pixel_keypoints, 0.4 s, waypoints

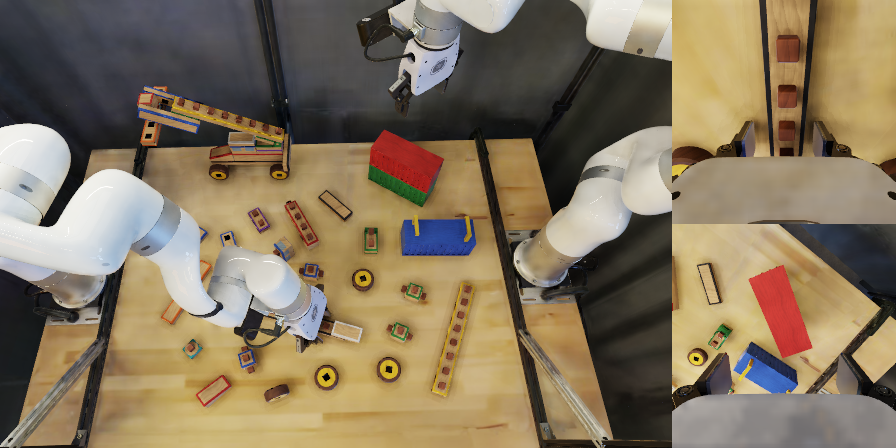R 167 -245 864, 2 44 90, 81 -54 25, 89. L -36 230 975, 27 49 83, 28 -86 42, 56. Camera 988, -2 -44 -90

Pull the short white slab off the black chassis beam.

R594246500 L465624495488629494478673497
